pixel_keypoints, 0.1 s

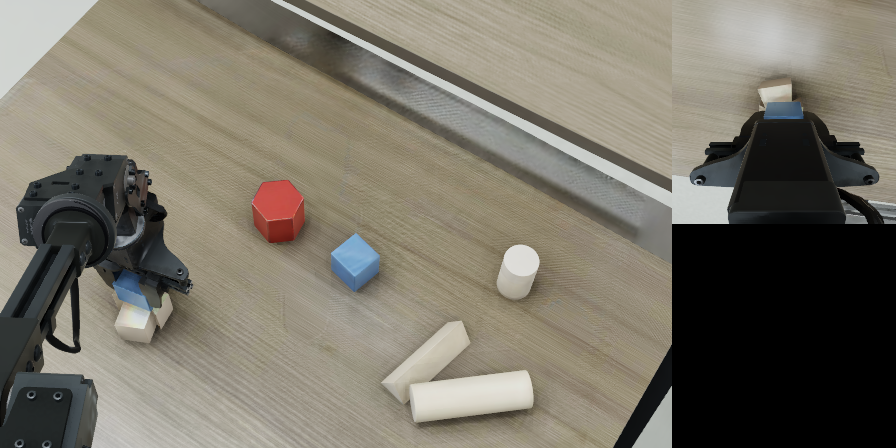R -159 47 872, 1 47 88, 91 36 -20, 30. Camera 844, 0 -48 -88

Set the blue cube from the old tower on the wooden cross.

R276484507283579504325605507
